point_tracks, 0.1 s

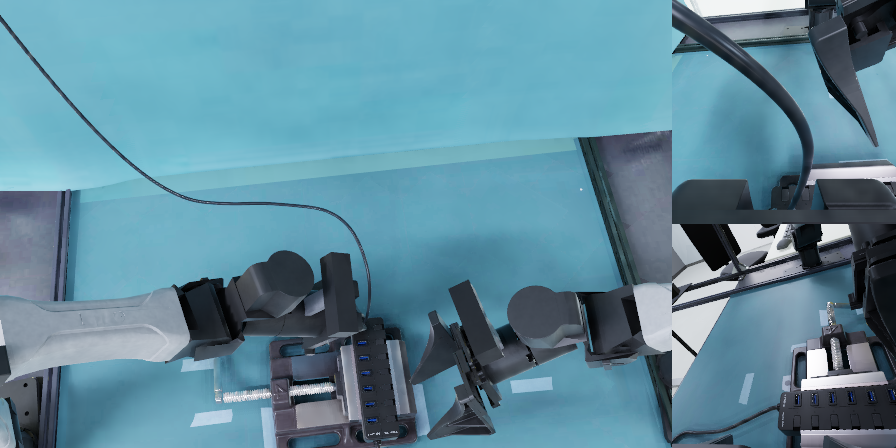R 115 226 832, -87 45 22, -19 -70 69, 74. L 28 134 901, 85 10 52, 10 93 -35, 11. Camera 963, 0 -42 -91
0: (517.6, 366.9, 0.806)
1: (439.3, 440.3, 0.799)
2: (418.0, 373.5, 0.864)
10: (277.1, 321.3, 0.838)
11: (358.0, 335.2, 0.895)
12: (355.4, 312.3, 0.906)

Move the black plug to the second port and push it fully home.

10: (281.3, 322.2, 0.845)
11: (361.1, 340.1, 0.902)
12: (357.7, 309.9, 0.916)
